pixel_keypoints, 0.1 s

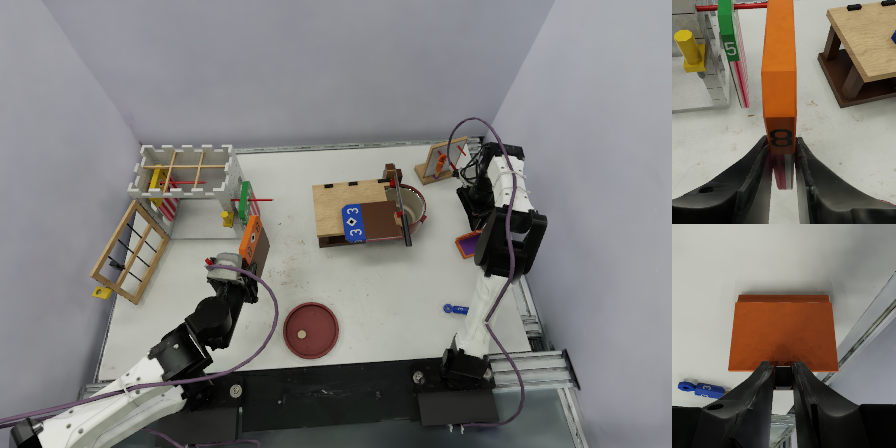R 395 0 1039, 2 52 86, 95 -27 14, 12. L -197 94 835, 15 -78 61, 99 9 -13, 14. Camera 995, -1 -49 -87

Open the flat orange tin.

R653464500635501501643499499 L419623525437552522429551520
